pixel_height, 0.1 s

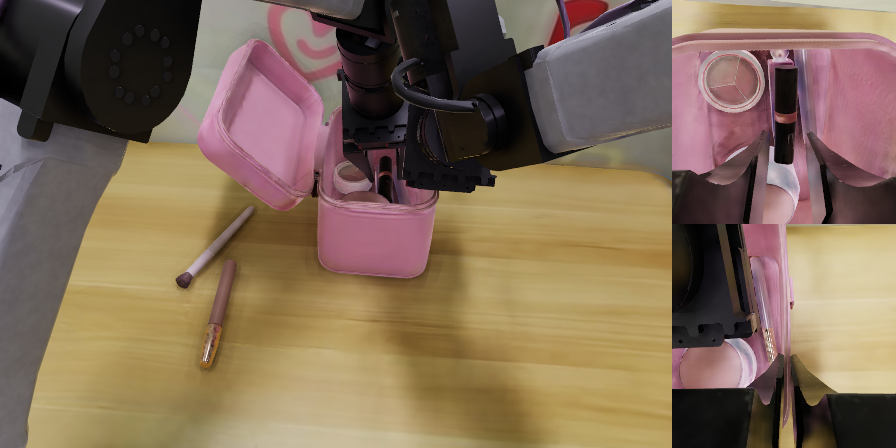R 107 352 470, 9 57 82, 99 0 -11, 5. L 61 399 538, 16 89 43, 99 -14 -7, 27. Camera 458, 1 67 74, 100 -1 0

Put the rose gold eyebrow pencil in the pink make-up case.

R436171106500500500495 L379145090501481488499
